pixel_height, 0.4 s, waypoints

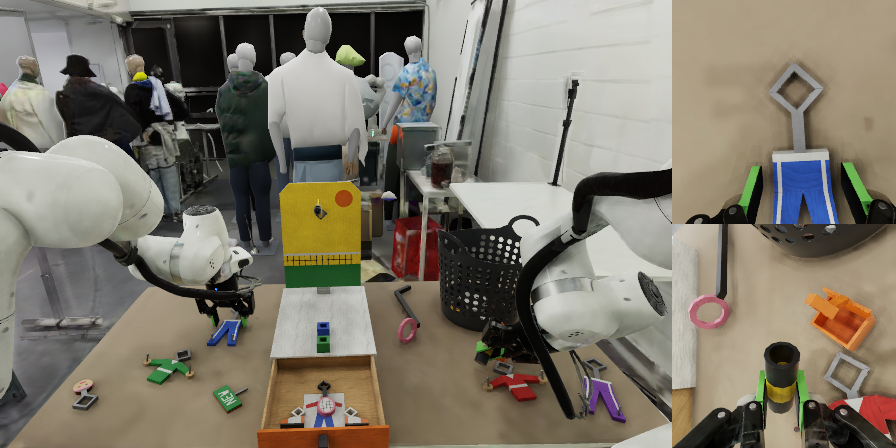R 307 550 726, -45 68 58, 81 59 -7, 27. L -287 597 919, 1 98 21, 100 1 -6, 66. Camera 611, -1 34 94, 100 2 0

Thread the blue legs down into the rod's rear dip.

R488351054484502516473 L230323014501500500456
